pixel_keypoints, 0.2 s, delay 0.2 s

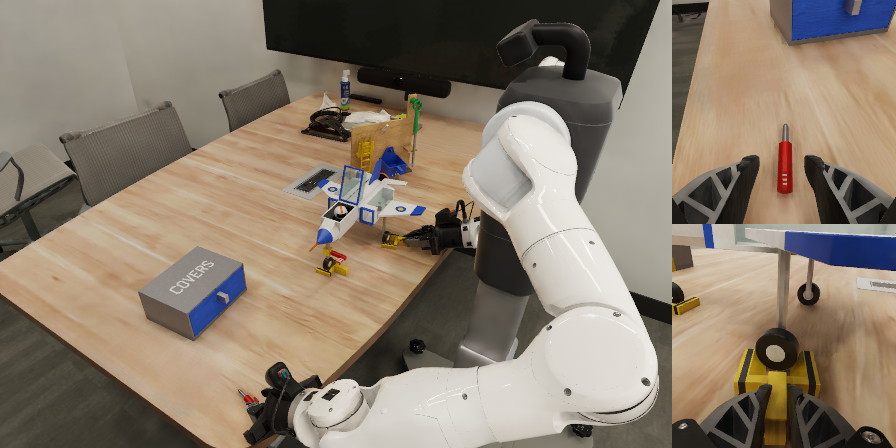R 198 48 1231, -92 11 37, 25 -55 80, 12. L -135 314 777, -59 16 79, 70 -40 60, 31. Camera 744, 0 -83 -56

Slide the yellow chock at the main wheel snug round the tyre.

R609526483565530499568524491 L459783500436748502412779498
